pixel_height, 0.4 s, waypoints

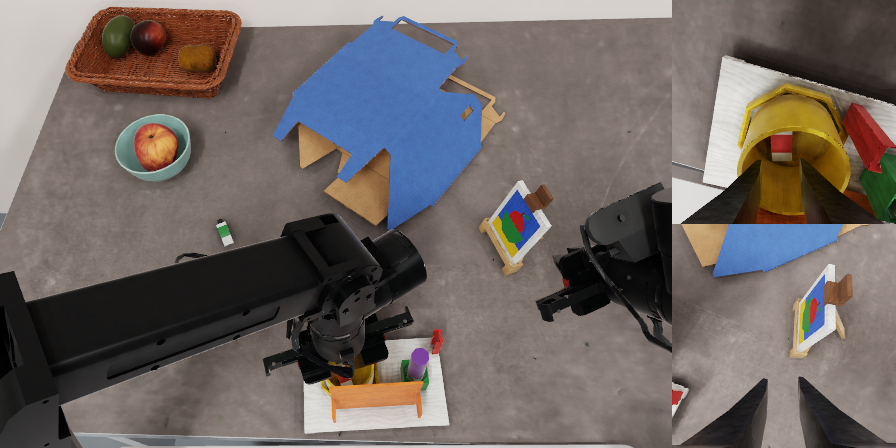R 223 519 248, -25 77 59, 92 0 39, 17. L -26 641 168, 0 100 -9, 95 2 31, 21. Camera 710, -5 87 50, 100 5 0

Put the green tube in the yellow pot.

R569259191500500500501 L313327098501497499499
